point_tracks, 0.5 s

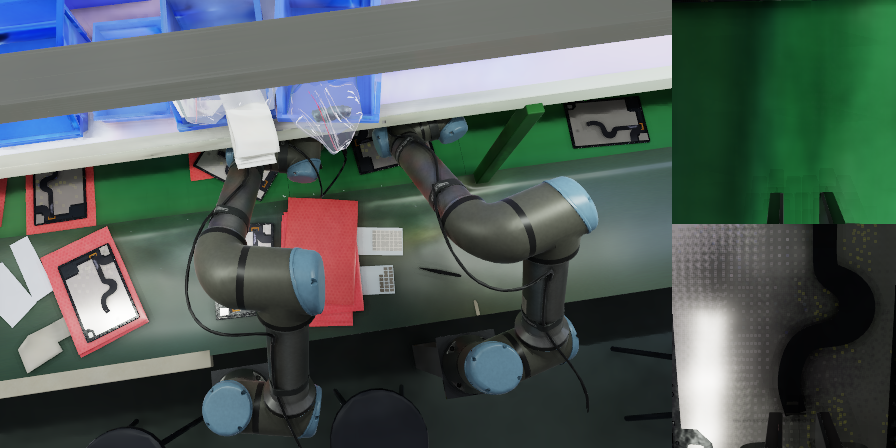R 232 -280 1494, 0 24 97, -24 -94 23, 21. L -63 -193 1483, 4 24 97, 23 94 -24, 23. Camera 1422, 0 -22 -97
0: (420.7, 111.1, 1.378)
1: (416.1, 135.9, 1.490)
2: (412.3, 123.3, 1.499)
10: (311.2, 142.0, 1.367)
11: (316.3, 164.9, 1.478)
12: (313.1, 151.6, 1.488)

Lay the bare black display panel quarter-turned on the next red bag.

0: (442.4, 109.3, 1.388)
1: (436.2, 134.2, 1.499)
2: (432.3, 121.6, 1.509)
10: (343.3, 133.3, 1.376)
11: (344.8, 157.0, 1.487)
12: (341.2, 143.8, 1.497)
